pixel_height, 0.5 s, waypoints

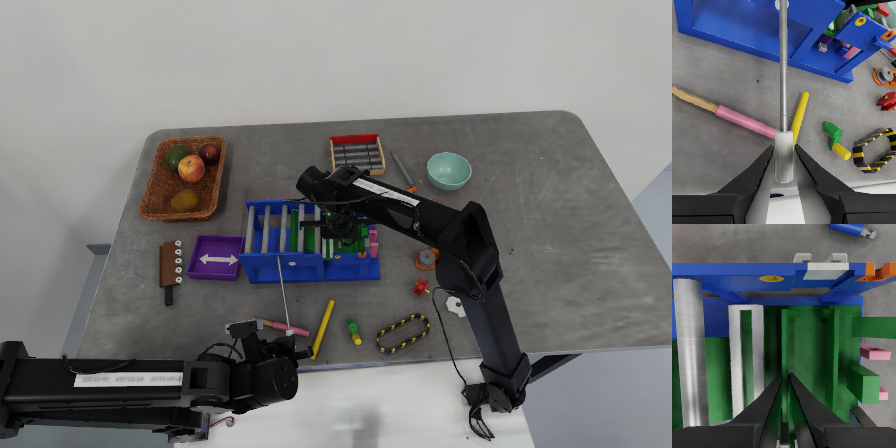R -2 770 498, 0 97 25, 100 -1 3, 5. L -106 763 246, 29 67 68, 91 -42 3, 14. Camera 865, -1 82 57, 100 1 0

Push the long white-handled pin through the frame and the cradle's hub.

R340235095500500500495 L287340103501499500486
